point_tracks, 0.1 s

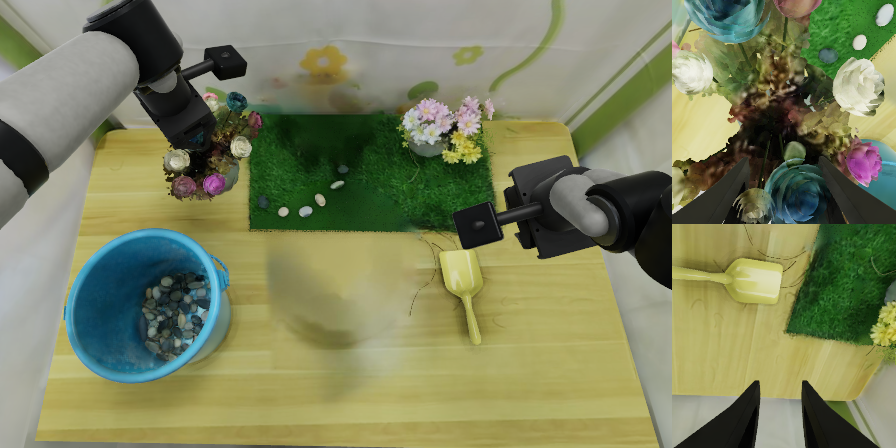R 235 -3 515, 1 18 98, -25 -95 18, 26. L -212 -134 602, 2 32 95, 62 74 -26, 44. Camera 731, -2 -33 -95
0: (572.5, 198.6, 0.397)
1: (525.7, 238.7, 0.510)
2: (513.7, 204.4, 0.519)
10: (158.9, 82.7, 0.488)
11: (205.7, 149.4, 0.594)
12: (183.3, 120.6, 0.611)

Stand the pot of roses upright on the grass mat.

0: (572.6, 198.9, 0.397)
1: (525.7, 238.9, 0.511)
2: (513.7, 204.6, 0.519)
10: (182.5, 80.1, 0.495)
11: (222.6, 144.3, 0.602)
12: (201.6, 118.9, 0.616)
